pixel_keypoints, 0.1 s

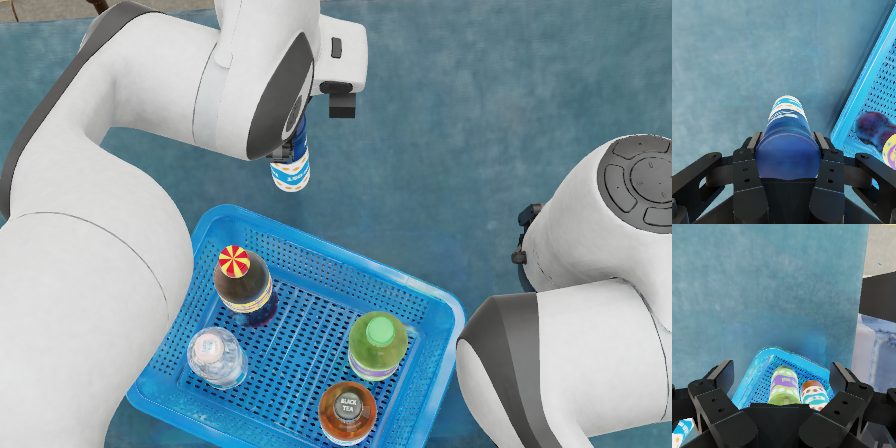R 191 74 814, 0 30 95, 7 95 -30, 85. L -59 -108 951, 0 30 95, -2 95 -30, 44. Camera 1081, 0 -30 -95

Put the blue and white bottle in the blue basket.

R750561485706531487723690487 L449280457455372468456342456
